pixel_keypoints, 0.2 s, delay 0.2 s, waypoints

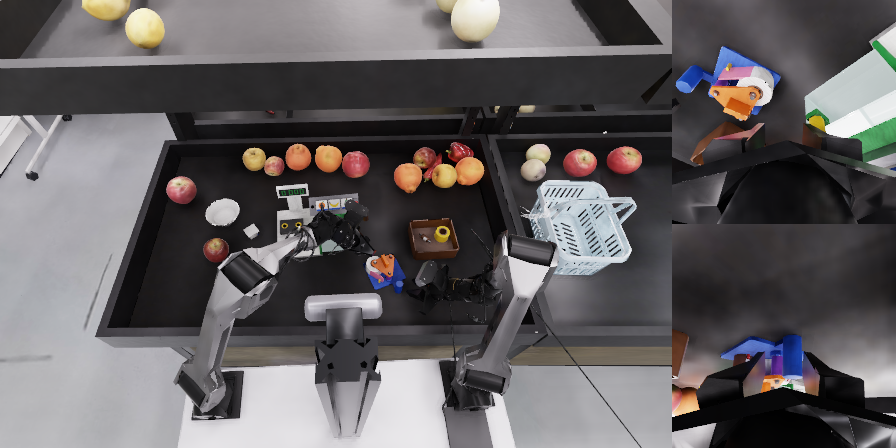R 226 184 1103, -60 9 80, -50 73 -46, 35. L 63 55 1090, 34 24 91, -77 -49 42, 39. Camera 1084, -2 -54 -84

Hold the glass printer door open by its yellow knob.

R610598498578581496570607491 L504505496508506499527524498
